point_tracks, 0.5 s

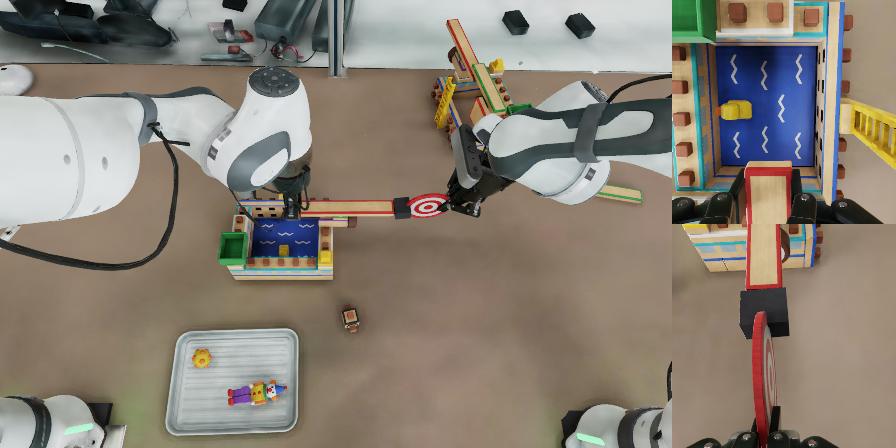R 230 -40 883, -46 42 79, 0 -88 47, 5. L -84 -33 874, 0 45 89, -1 -89 45, 32. Camera 904, 1 -45 -89
0: (485.3, 176.9, 0.789)
1: (444.5, 210.6, 0.877)
2: (443.0, 200.3, 0.889)
10: (290.6, 176.7, 0.767)
11: (296.6, 197.7, 0.886)
12: (295.8, 219.2, 0.862)

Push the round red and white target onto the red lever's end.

0: (483.8, 164.9, 0.775)
1: (446.7, 201.0, 0.868)
2: (445.0, 192.9, 0.877)
10: (289.4, 176.1, 0.770)
11: (295.5, 203.6, 0.881)
12: (295.2, 211.9, 0.872)
